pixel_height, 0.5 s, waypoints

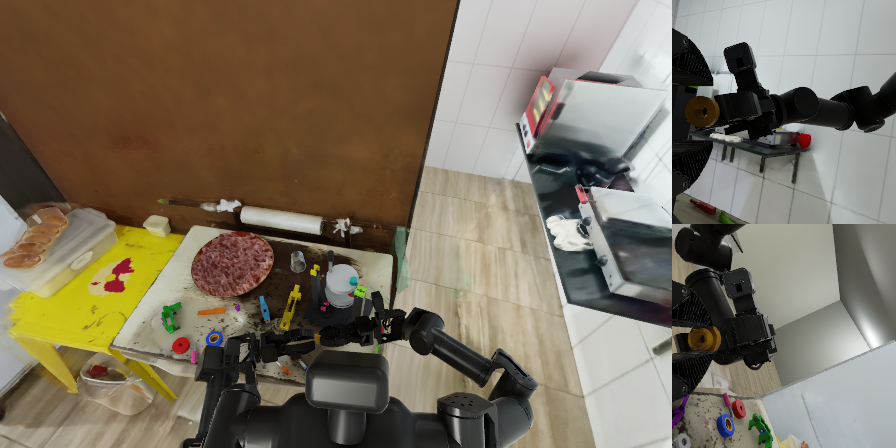R -23 976 422, -98 1 -17, -15 45 88, 20. L -62 978 414, 98 -1 18, 4 98 -20, 46. Camera 1207, 1 73 68, 100 -2 0

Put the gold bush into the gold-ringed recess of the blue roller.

R324337231500500500480 L313339230500500500495
